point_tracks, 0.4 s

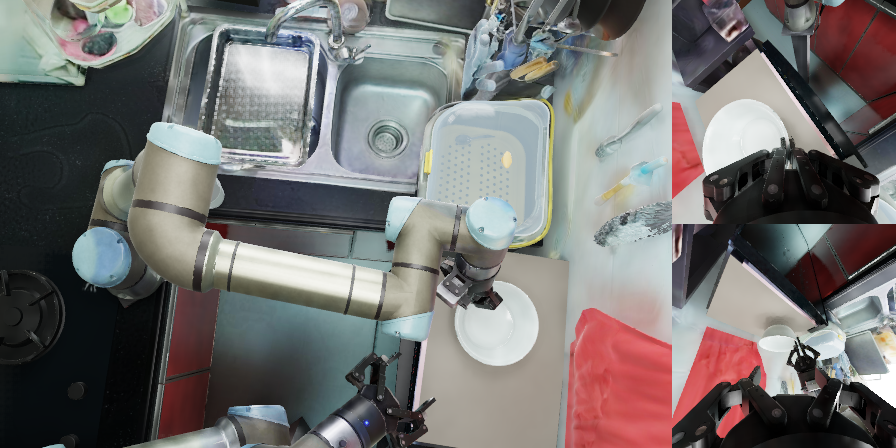R 131 255 1034, 70 -38 61, -57 -80 16, 87. L 250 144 1200, 5 48 87, -71 -59 37, 7. Camera 1660, 0 -18 -98
0: (366.9, 417.8, 0.961)
1: (433.9, 404.2, 1.026)
2: (395.8, 350.2, 1.042)
10: (474.2, 272.5, 1.095)
11: (459.8, 293.8, 1.205)
12: (470.8, 302.7, 1.195)

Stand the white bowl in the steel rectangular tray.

0: (366.9, 417.8, 0.961)
1: (434.1, 404.4, 1.025)
2: (395.7, 350.0, 1.042)
10: (406.7, 221.6, 1.061)
11: (402.2, 249.5, 1.169)
12: (411.2, 254.7, 1.162)
